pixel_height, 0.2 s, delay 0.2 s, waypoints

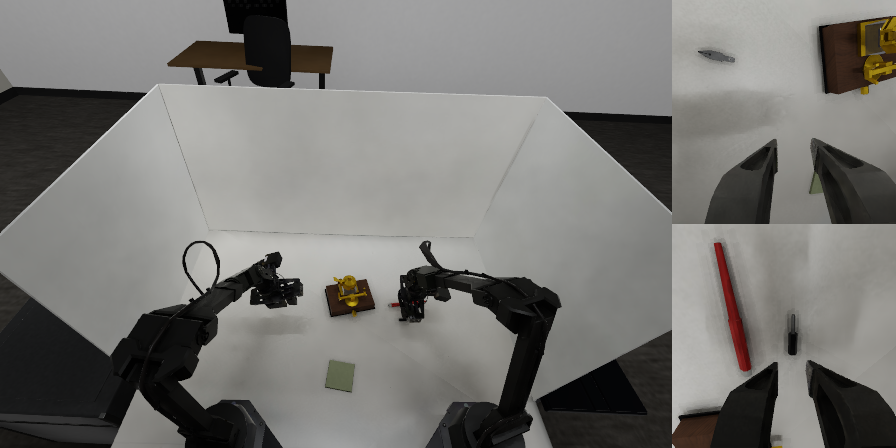R 252 889 469, -1 100 1, 4 1 -100, 24. L -113 799 445, 34 92 18, 94 -35 1, 27. Camera 943, 2 72 70, 100 -3 0

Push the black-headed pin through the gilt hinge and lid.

R403316032500499500501 L290303144501500500499
